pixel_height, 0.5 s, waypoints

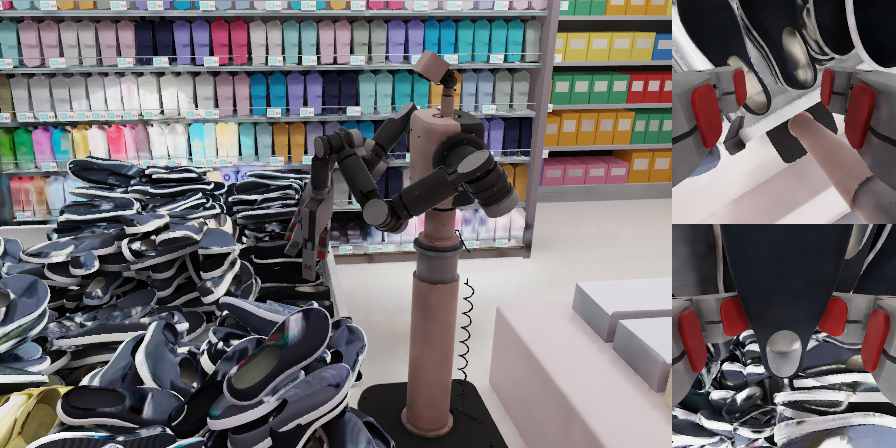R -158 757 1817, -41 91 -10, 10 -6 -99, 41. L -63 747 1664, -6 96 27, 38 -23 90, 85. Camera 1015, 0 34 94, 100 0 0

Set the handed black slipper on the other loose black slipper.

R285255242502500502461 L315266268500500500501
